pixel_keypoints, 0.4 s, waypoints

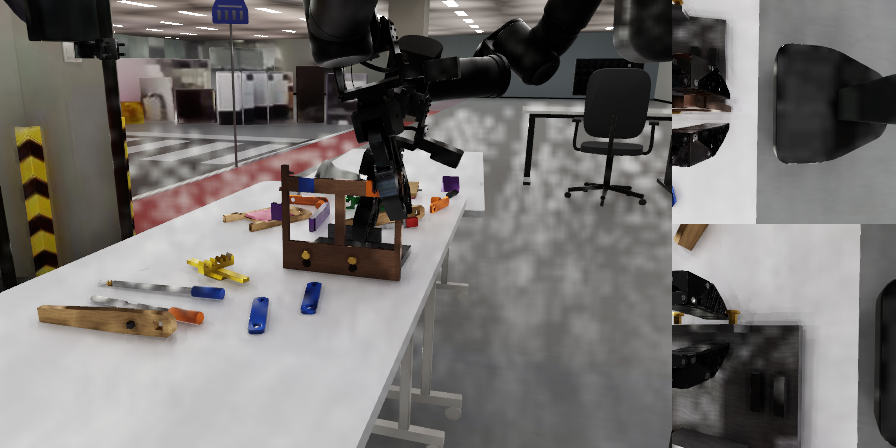R 49 16 1017, -24 91 33, -31 25 -92, 24. L 95 -22 835, 25 95 18, -30 25 -92, 26. Camera 318, 0 -96 -27

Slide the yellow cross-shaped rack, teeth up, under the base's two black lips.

R543420500530506504522518497 L544360501559482498566471506
